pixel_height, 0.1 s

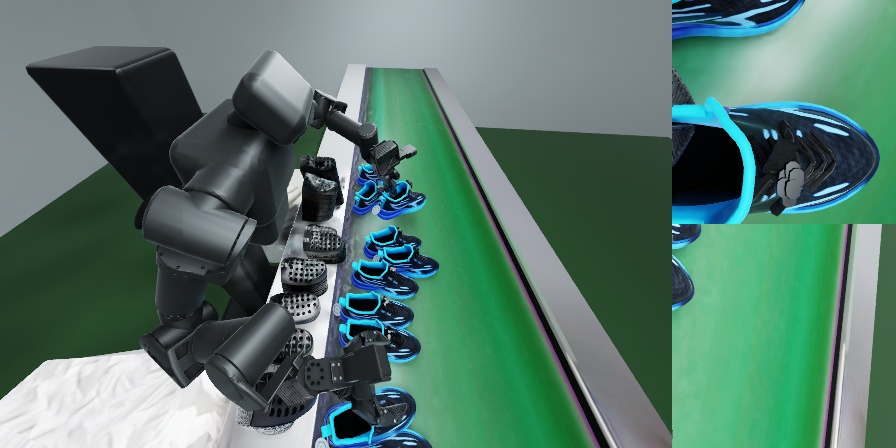R 138 573 66, 80 59 13, 13 4 -99, 108. L 242 635 732, 31 93 17, 48 0 -88, 12. Camera 782, 0 75 66, 100 0 0

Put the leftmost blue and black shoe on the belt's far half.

L399192152500490499488
